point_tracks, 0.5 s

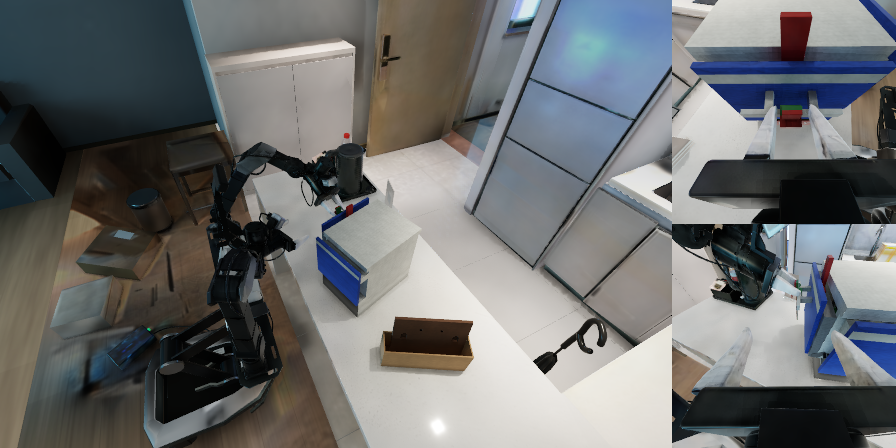R -141 21 1111, 65 -39 65, 75 46 -47, 101. L 6 -52 1221, 59 78 -21, -76 45 -47, 44. Camera 1055, 0 -71 -70
0: (269.3, 244.6, 1.033)
1: (284.7, 222.1, 1.139)
2: (308.2, 238.3, 1.082)
10: (319.8, 187.2, 1.245)
11: (331.2, 214.2, 1.206)
12: (343.8, 207.0, 1.236)

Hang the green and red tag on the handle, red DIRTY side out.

10: (319.3, 185.3, 1.243)
11: (330.6, 212.4, 1.201)
12: (344.2, 204.5, 1.233)
